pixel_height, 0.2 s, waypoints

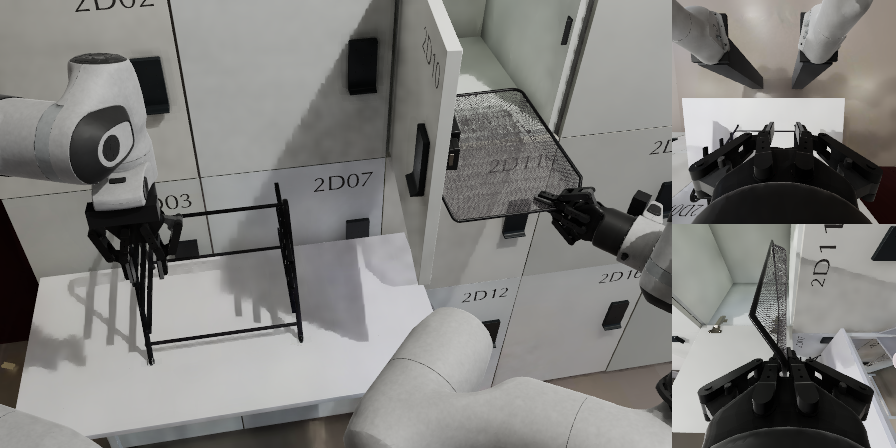R 385 813 940, -78 -1 62, 0 100 1, 6. L -287 744 703, 2 99 -16, -98 -1 -18, 36. Camera 1063, 0 68 73, 100 0 0

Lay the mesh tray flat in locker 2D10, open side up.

R542172264505502508494 L146269319500500500501
